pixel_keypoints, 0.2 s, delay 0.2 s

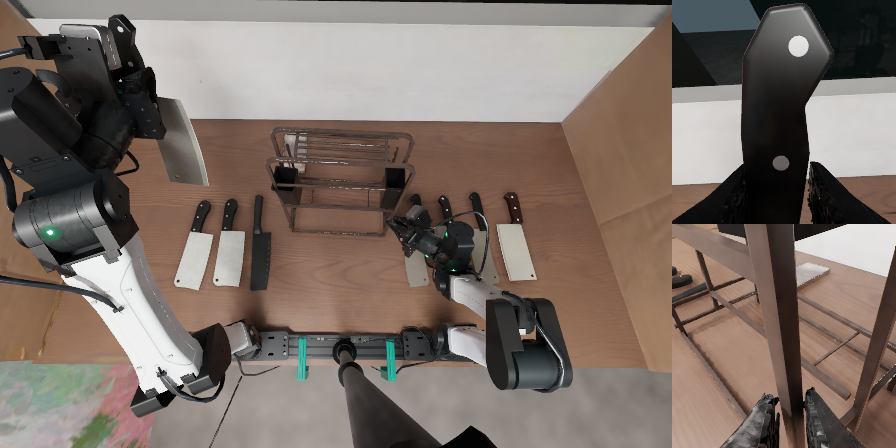R 152 -8 826, -72 -50 48, 67 -68 29, 11. L -278 -209 431, 3 -85 53, 100 6 4, 29. Camera 895, 1 -38 -93

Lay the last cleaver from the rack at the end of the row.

R595531500554500502559492498 L269397617316332634304331638
